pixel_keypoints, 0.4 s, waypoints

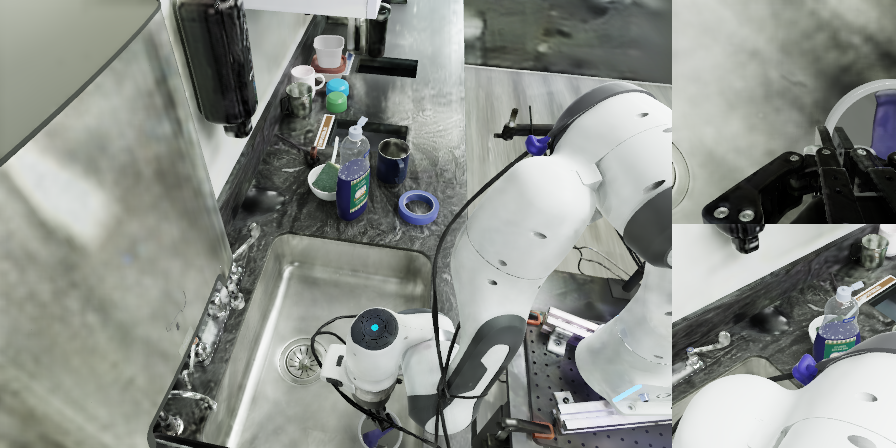R 69 384 897, 4 67 74, 47 65 -60, 7. Camera 992, 0 -67 -74

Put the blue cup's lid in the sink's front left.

R521765529517790523522803529
